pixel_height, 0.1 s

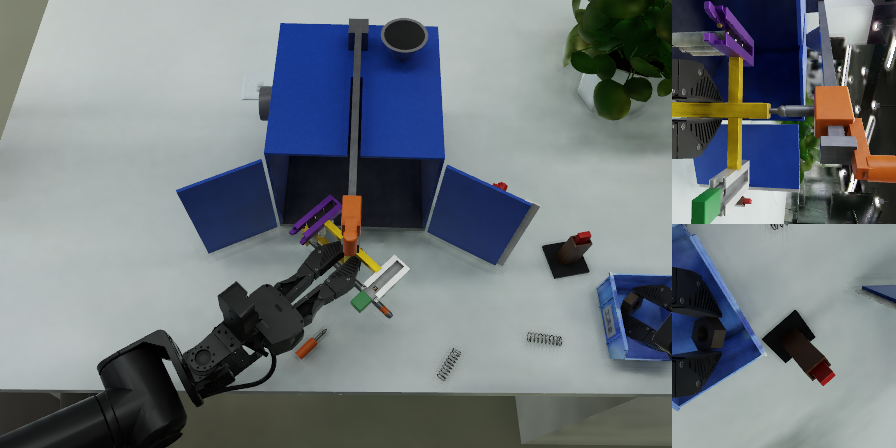R 453 834 288, -17 73 66, 55 -49 68, 33. L 10 734 333, 72 7 69, 70 1 -72, 14. Camera 871, -1 89 46, 100 1 0

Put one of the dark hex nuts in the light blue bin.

R636306035499501500515 L350254136500500500486
